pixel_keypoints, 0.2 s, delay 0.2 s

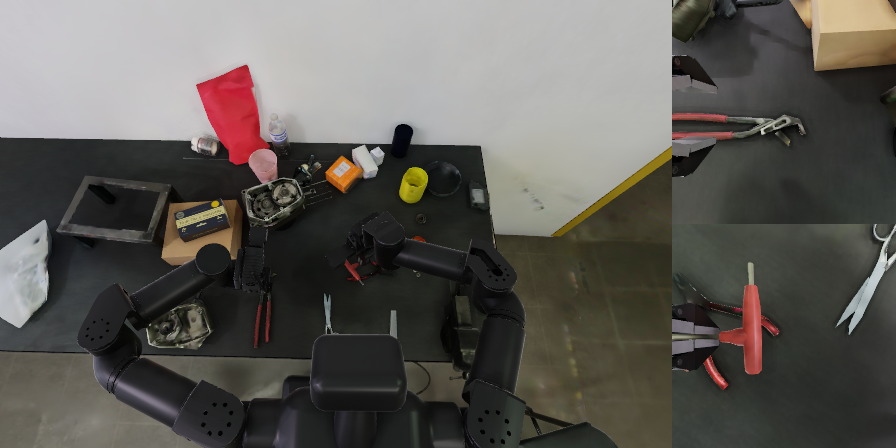R 87 113 1206, 1 47 88, -56 -73 39, 5. L -231 186 1114, -14 40 90, 99 8 12, 43. Camera 1219, 0 -41 -91

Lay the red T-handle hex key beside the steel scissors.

R529538491528565494526559491 L419577500433595500409594500
